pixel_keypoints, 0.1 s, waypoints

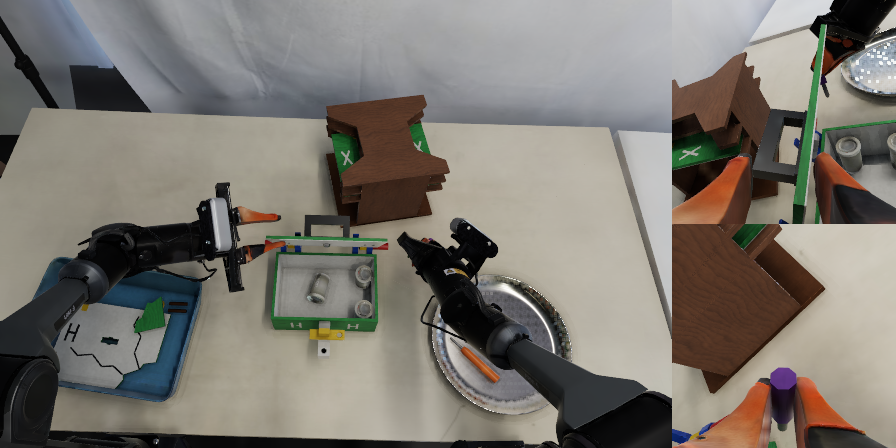R 164 41 829, -8 -37 92, 77 56 29, 12. L -97 12 729, 90 -11 42, 16 98 -8, 31. Camera 878, 2 -46 -89

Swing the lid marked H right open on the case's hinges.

R619614461613540456623549447 L364477523444484524433442545
